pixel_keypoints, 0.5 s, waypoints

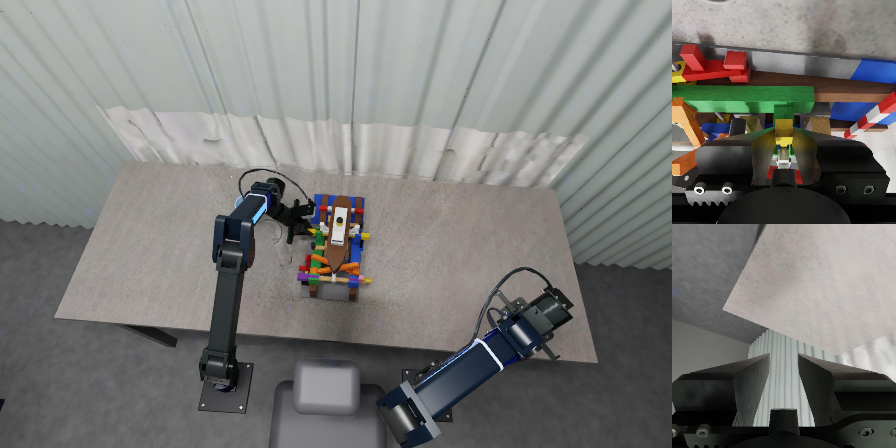R 450 227 852, 52 12 85, -51 -75 42, 27. L -86 25 1210, 69 46 56, 8 -82 57, 16. Camera 1173, 0 -47 -88

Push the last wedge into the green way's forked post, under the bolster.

R685653500698659498681629502 L449487500477508496476515504
